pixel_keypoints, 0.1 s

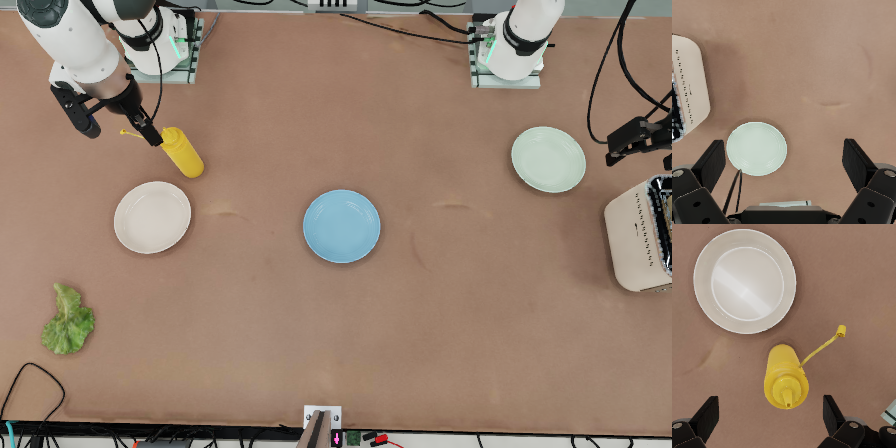R -408 -207 915, -2 29 96, -60 -77 22, 88. L 476 -96 666, -2 32 95, -100 -8 1, 88. Camera 1058, 0 -32 -95

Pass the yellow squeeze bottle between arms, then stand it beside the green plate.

R294301506331378502308326506
